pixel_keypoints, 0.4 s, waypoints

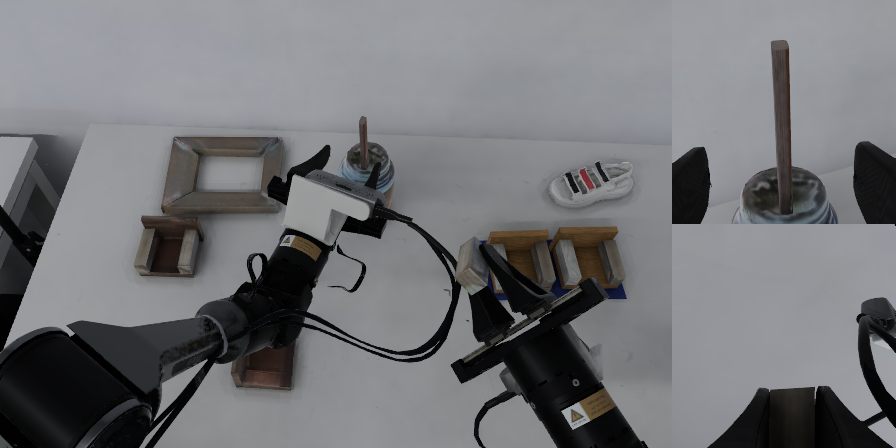R 130 37 531, -45 -81 38, -67 58 46, 16. L 16 -70 736, 40 -76 52, 92 35 -20, 60. Camera 762, 0 -56 -83

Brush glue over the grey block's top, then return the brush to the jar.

R724745500654551506638569492 L495500542553411554498389549
